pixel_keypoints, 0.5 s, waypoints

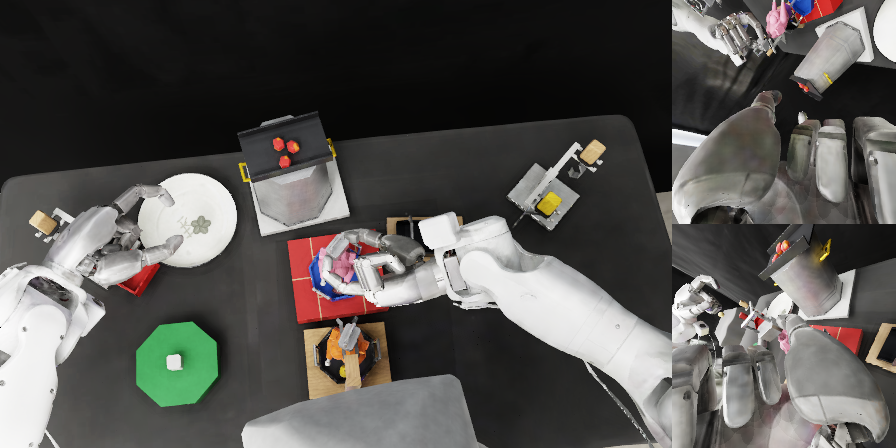R 4 35 924, -80 -54 28, 60 -76 25, 30, tips -42 -76 198, -40 -115 198, -19 -77 100, 0 -79 94, 19 -84 81. L -229 0 862, 82 -9 56, -31 -90 31, 45, tips -47 72 199, -45 125 199, -17 76 101, 2 78 95, 21 81 85. Camera 1073, 0 -32 -95

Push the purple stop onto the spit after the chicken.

R568605508496551510510524506t500501500i500501500 L245512500330467501341533499t500500500i500499500r500500500
